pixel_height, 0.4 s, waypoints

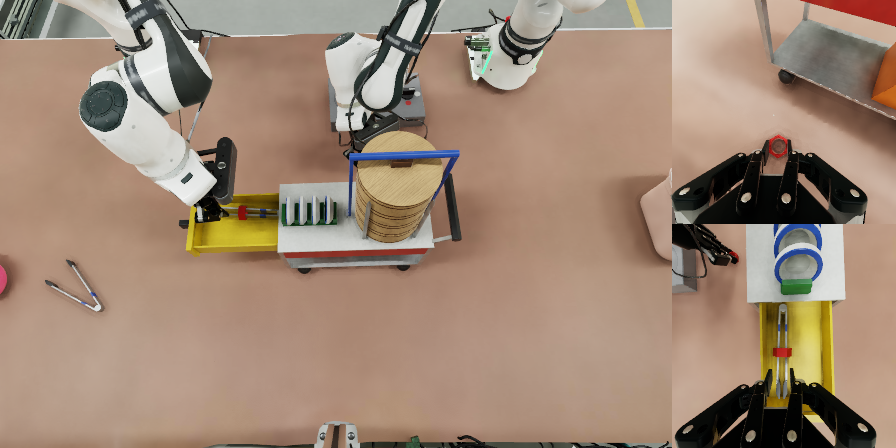R -265 745 321, 15 99 0, 3 0 -100, 32. L 84 915 507, 25 88 -41, -85 0 -52, 32. Camera 933, -2 94 35, 100 2 0

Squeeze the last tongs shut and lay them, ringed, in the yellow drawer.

R192210225500511502501 L373168017501501501468
